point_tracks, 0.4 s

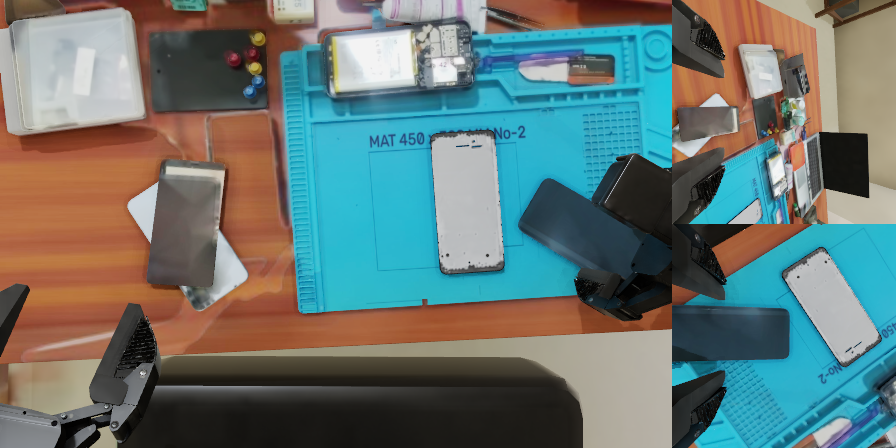R 290 13 688, -18 -8 98, 51 -86 3, 82. L -204 50 503, 14 -78 61, 99 17 -2, 82. Camera 703, 0 -2 -100
0: (674.9, 248.0, 0.570)
1: (574.5, 275.6, 0.686)
2: (620.2, 196.0, 0.689)
10: (15.7, 431.9, 0.429)
11: (145.6, 296.9, 0.502)
12: (21.8, 275.7, 0.504)

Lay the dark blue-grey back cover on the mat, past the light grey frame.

0: (668.7, 249.1, 0.576)
1: (570.0, 276.2, 0.692)
2: (615.4, 197.1, 0.695)
